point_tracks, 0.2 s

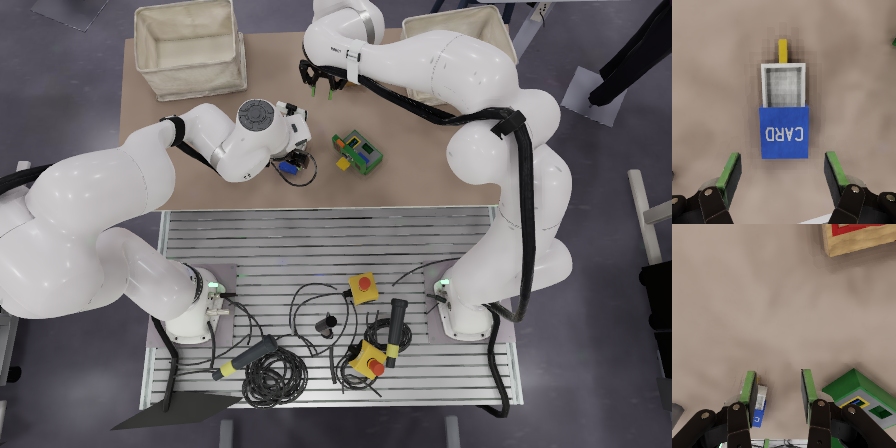R -40 -371 1115, -14 43 89, 98 17 7, 44. L -139 -175 1108, 5 12 99, 94 32 -8, 74. Camera 1069, -1 -28 -96
0: (326.9, 58.3, 1.008)
1: (310.8, 90.4, 1.113)
2: (333.2, 94.7, 1.118)
10: (278.1, 148.1, 0.989)
11: (302.0, 166.7, 1.104)
12: (270.8, 156.3, 1.112)

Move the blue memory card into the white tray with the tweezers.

0: (338.7, 52.1, 0.999)
1: (323.3, 77.3, 1.114)
2: (345.9, 79.3, 1.119)
10: (278.6, 147.0, 0.988)
11: (303.0, 165.6, 1.102)
12: (271.7, 155.3, 1.111)
